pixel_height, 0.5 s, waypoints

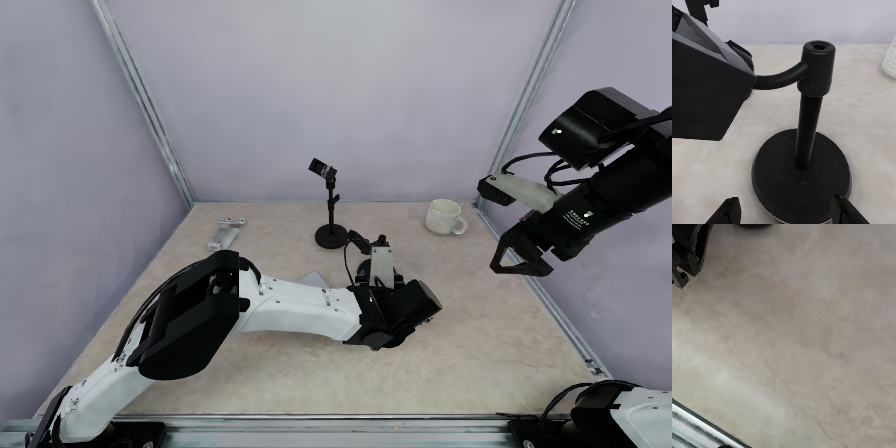R 283 289 278, -20 94 28, 81 0 58, 91. L 93 483 390, 2 33 95, 100 -3 -1, 51. Camera 575, 0 64 77, 100 0 0

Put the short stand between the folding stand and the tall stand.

R515252286500500500501 L382274084509497504501
